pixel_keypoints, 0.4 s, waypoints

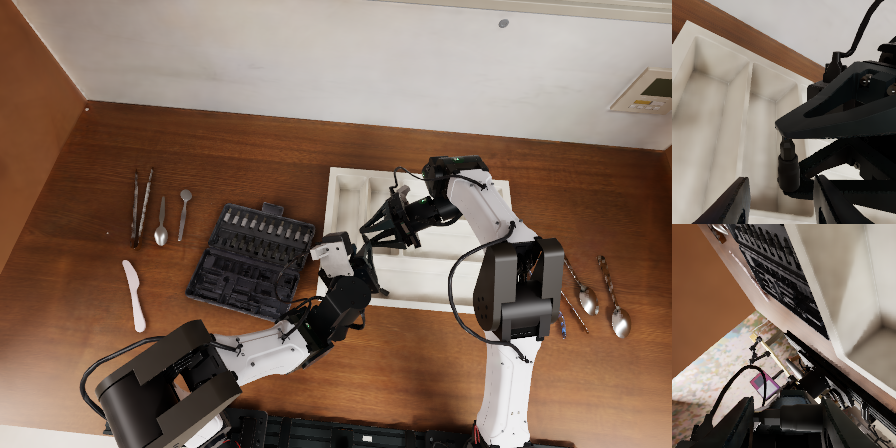R 67 24 778, -89 38 26, 46 74 50, 33. L 49 49 764, 32 -66 68, 84 -13 -52, 32. Camera 845, 2 -43 -90

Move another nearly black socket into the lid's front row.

R589481498527502499537528496 L506606492538533490513538495
